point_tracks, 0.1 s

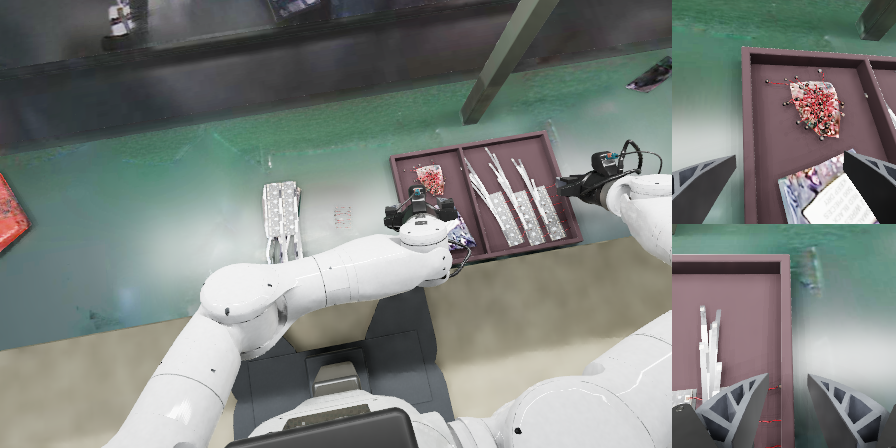R 548 -99 967, -9 -29 95, 99 -16 4, 31. L 189 -44 931, 14 -36 92, 97 -12 -20, 90. Camera 958, 0 -26 -97
0: (604.0, 193.2, 0.853)
1: (557.5, 183.9, 0.966)
2: (578.3, 180.5, 0.968)
10: (421.6, 223.5, 0.820)
11: (443.7, 201.4, 0.920)
12: (394.8, 207.6, 0.941)

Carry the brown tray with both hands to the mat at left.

0: (604.0, 193.3, 0.853)
1: (557.4, 184.0, 0.966)
2: (578.5, 180.5, 0.968)
10: (416.1, 225.8, 0.827)
11: (433.4, 203.9, 0.934)
12: (385.3, 209.9, 0.945)
